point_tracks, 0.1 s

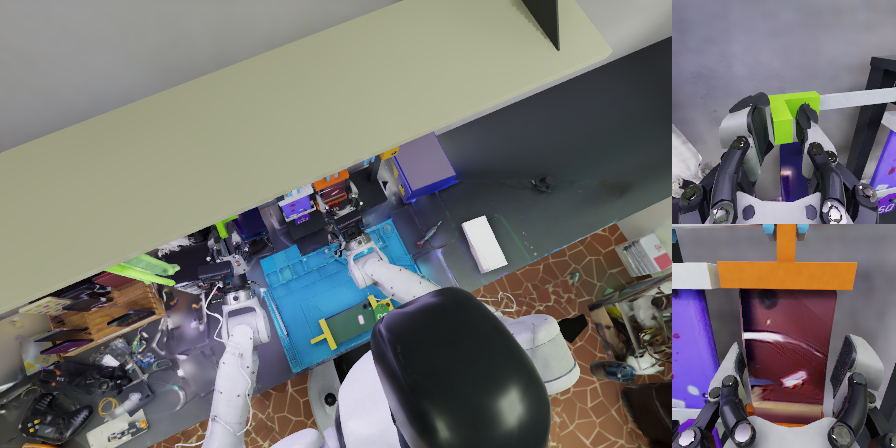R -10 -98 1070, -42 -90 -9, 90 -42 11, 88. L -266 11 935, -23 -97 0, 97 -23 8, 22. Camera 1228, 0 -27 -96
0: (350.8, 227.8, 1.081)
1: (314.3, 195.9, 1.064)
2: (350.3, 179.3, 1.076)
10: (234.6, 278.3, 0.936)
11: (231.9, 226.6, 0.937)
12: (214.0, 230.7, 0.934)

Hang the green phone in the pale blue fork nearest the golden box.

0: (352.9, 232.2, 1.078)
1: (316.3, 200.3, 1.063)
2: (352.2, 183.6, 1.074)
10: (244.0, 274.2, 0.937)
11: (241.6, 222.7, 0.939)
12: (224.5, 226.4, 0.936)
